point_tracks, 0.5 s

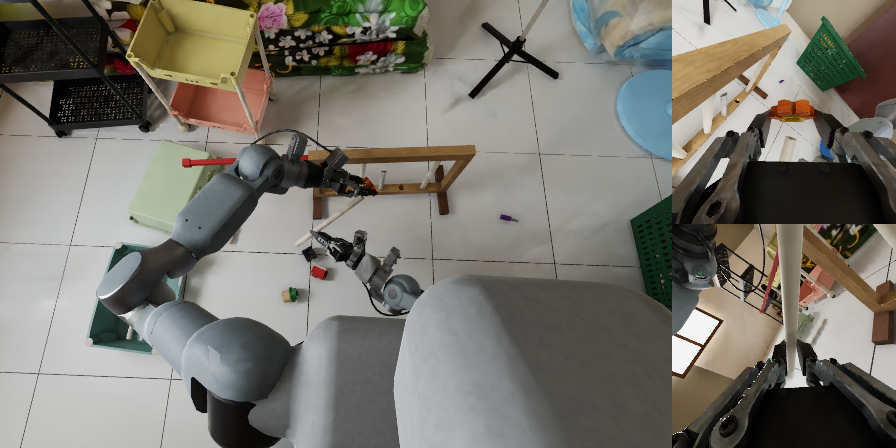R -62 24 1033, -82 -54 22, 37 -19 91, 15. L 89 -95 949, 89 13 44, 31 54 -78, 54. Camera 1201, 0 -28 -96
0: (349.1, 255.7, 1.007)
1: (311.7, 233.6, 1.017)
2: (317.0, 231.0, 1.049)
10: (329.0, 179.2, 0.896)
11: (375.7, 194.3, 0.920)
12: (364.9, 181.2, 0.977)

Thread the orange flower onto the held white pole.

0: (349.1, 255.6, 1.007)
1: (312.9, 233.0, 1.024)
2: (315.9, 231.5, 1.042)
10: (331.5, 182.4, 0.907)
11: (373.9, 193.6, 0.950)
12: (368.9, 188.2, 0.976)
